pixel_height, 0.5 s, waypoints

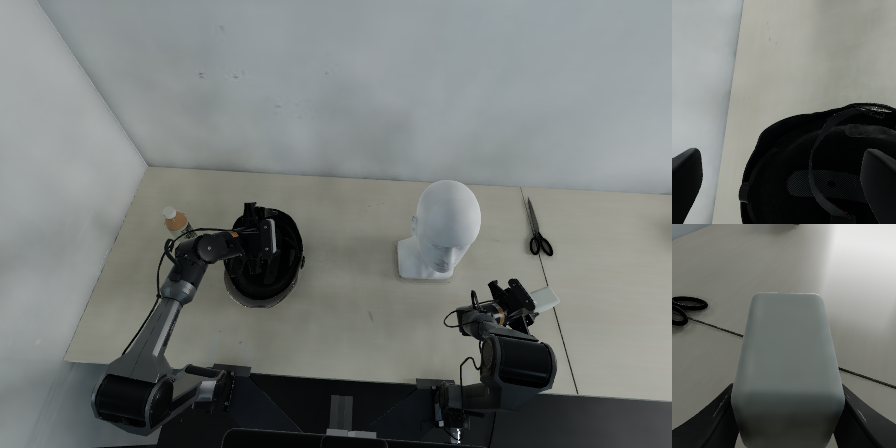R 519 891 292, 88 39 29, 33 -4 -94, 50. L -144 745 425, 50 65 57, 4 64 -77, 88. Camera 1012, 1 86 52, 100 -2 0

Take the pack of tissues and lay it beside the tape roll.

R526310069503526505458 L273232272501500499501
